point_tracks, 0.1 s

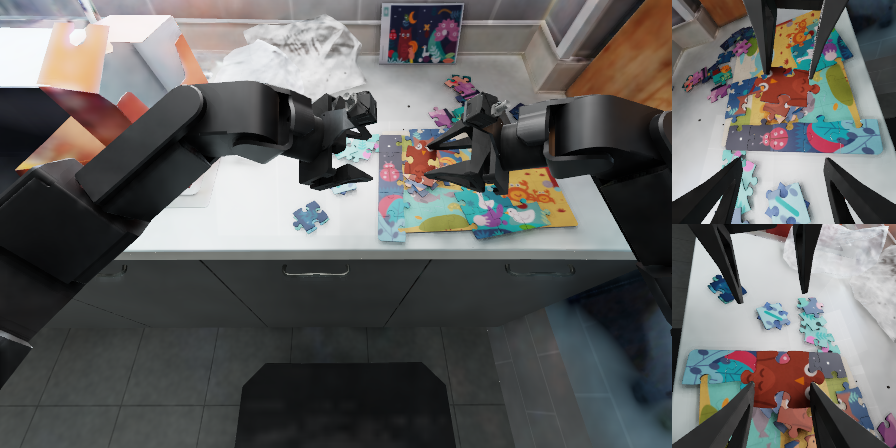R 144 -93 434, -74 1 67, 16 -97 20, 42. L 40 -98 434, 78 10 61, 1 99 -17, 62. Base. Camera 430, 0 -50 -87
0: (532.7, 144.3, 0.353)
1: (432.9, 180.3, 0.428)
2: (437.0, 140.7, 0.440)
10: (291.7, 133.3, 0.360)
11: (364.5, 183.9, 0.427)
12: (363.2, 130.5, 0.441)
base: (0.000, 0.000, 0.000)

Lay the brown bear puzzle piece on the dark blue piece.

0: (524.3, 139.3, 0.352)
1: (426.4, 177.9, 0.425)
2: (428.0, 140.5, 0.436)
10: (291.6, 133.3, 0.361)
11: (364.4, 184.2, 0.427)
12: (363.0, 130.3, 0.441)
